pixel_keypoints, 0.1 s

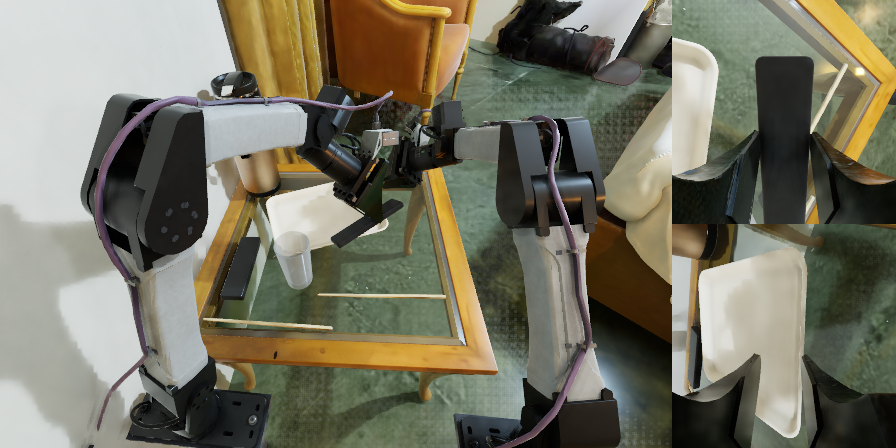R 118 -111 778, -70 6 71, 69 31 65, 33. L 74 -24 612, 74 45 50, 41 28 -87, 40. Camera 567, -5 -69 -73

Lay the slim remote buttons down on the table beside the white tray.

R587430505537439501551453506 L506480507544534553535515517
